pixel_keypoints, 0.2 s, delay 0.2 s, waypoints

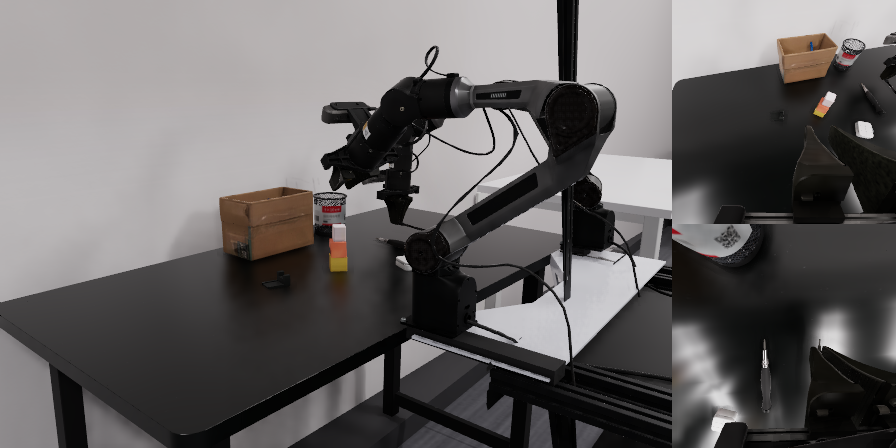R 154 -12 1528, -4 97 25, 71 -15 69, 8. L 11 -76 1058, -43 50 76, 83 -13 55, 24. Camera 392, 1 -97 -24

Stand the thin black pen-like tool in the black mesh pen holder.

R565402493559472496563471493 L538374500517435501495438498
